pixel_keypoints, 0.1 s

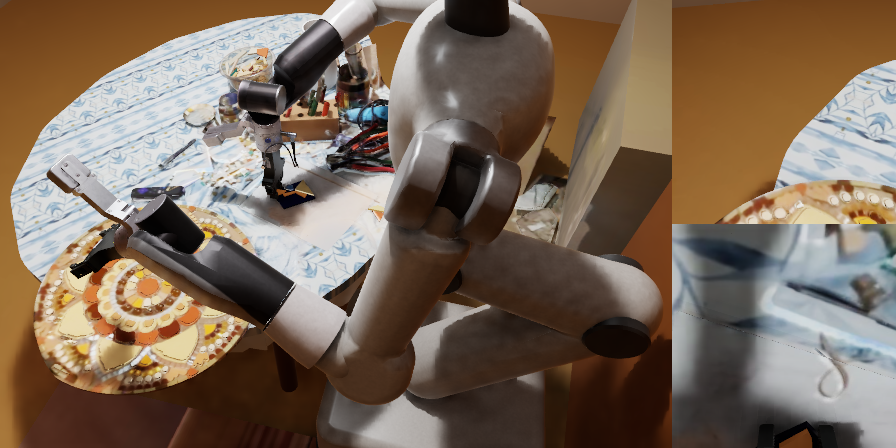R -139 -81 1242, 1 64 76, 24 -74 62, 23. L -418 47 925, -74 15 66, 39 -71 59, 69. Camera 924, 0 -64 -77

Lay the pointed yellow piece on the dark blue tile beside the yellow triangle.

R439384492440454490444432495 L292528500276511502240572498
